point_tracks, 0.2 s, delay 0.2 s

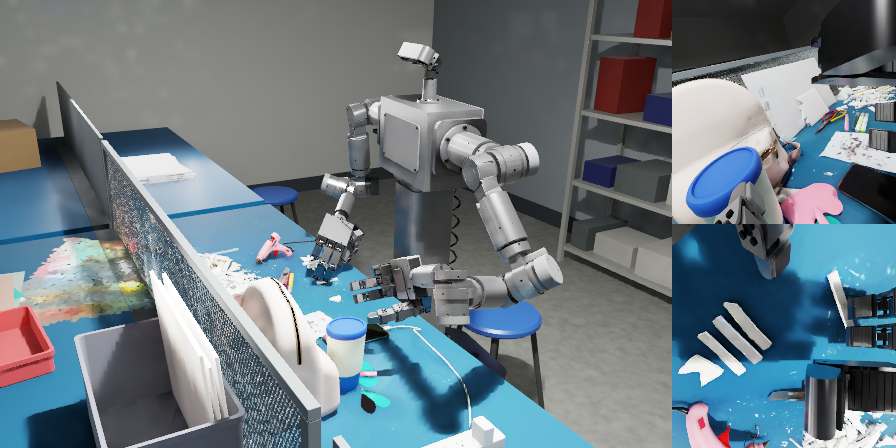R -17 137 2022, -14 85 51, 67 -30 68, 74, tips -60 -52 145, -81 -137 145, -57 -156 143, -5 -90 65. L 68 181 1509, -88 44 -20, -36 -32 87, 129, tips -62 47 147, -95 192 126, -73 218 119, -11 105 32. Camera 855, 0 -94 -34
0: (335.8, 235.4, 1.961)
1: (320.6, 272.4, 1.990)
2: (340.5, 262.1, 2.054)
3: (-0.060, -0.052, 0.145)
4: (-0.081, -0.137, 0.145)
5: (-0.057, -0.156, 0.143)
6: (-0.005, -0.090, 0.065)
10: (408.0, 277.3, 1.533)
11: (352.6, 287.5, 1.574)
12: (378.1, 314.5, 1.444)
13: (-0.062, 0.047, 0.147)
14: (-0.095, 0.192, 0.126)
15: (-0.073, 0.218, 0.119)
16: (-0.011, 0.105, 0.032)

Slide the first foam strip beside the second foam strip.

0: (334.4, 232.8, 1.985)
1: (319.6, 269.4, 2.015)
2: (339.4, 258.9, 2.079)
3: (-0.059, -0.052, 0.145)
5: (-0.057, -0.155, 0.143)
10: (408.0, 277.3, 1.533)
11: (352.7, 287.5, 1.574)
12: (378.1, 314.5, 1.444)
15: (-0.074, 0.219, 0.119)
